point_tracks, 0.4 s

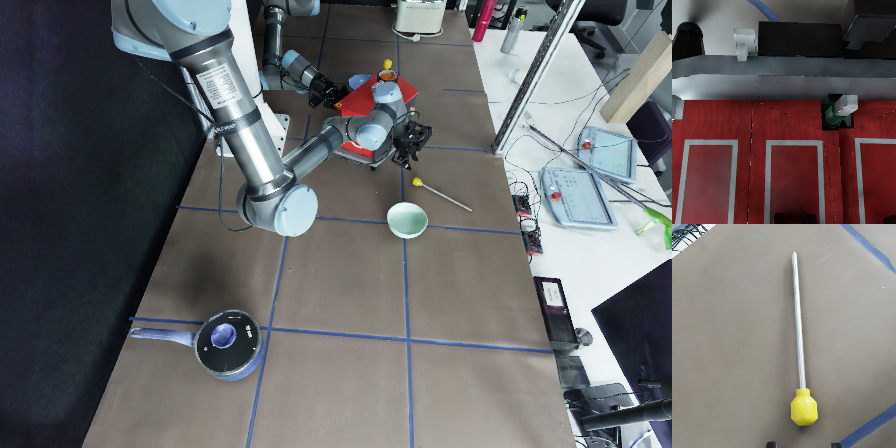R 266 -216 1265, 39 52 76, -59 77 -22, 39. L 53 -438 1357, 75 65 -13, 62 -64 45, 17. Camera 1024, 1 -57 -82
0: (403.0, 139.0, 1.174)
1: (416.1, 156.5, 1.272)
2: (406.9, 168.9, 1.259)
10: (326.2, 89.1, 1.372)
11: (352.9, 105.8, 1.365)
12: (347.1, 110.6, 1.348)

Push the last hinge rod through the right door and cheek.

0: (403.7, 140.1, 1.185)
1: (416.0, 158.6, 1.283)
2: (407.3, 170.6, 1.266)
10: (326.2, 89.1, 1.372)
11: (351.6, 106.9, 1.361)
12: (348.4, 109.5, 1.352)
